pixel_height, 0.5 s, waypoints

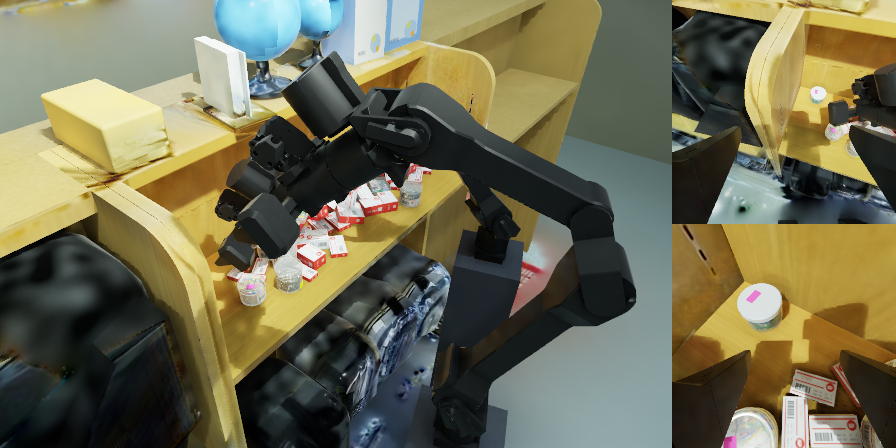R -218 615 737, -70 72 5, 12 4 99, 71. L -95 352 491, -72 64 26, 35 1 94, 86. Camera 697, 0 60 80, 100 0 0

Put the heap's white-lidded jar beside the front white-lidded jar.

R276227084497558481499 L260215345500500500500
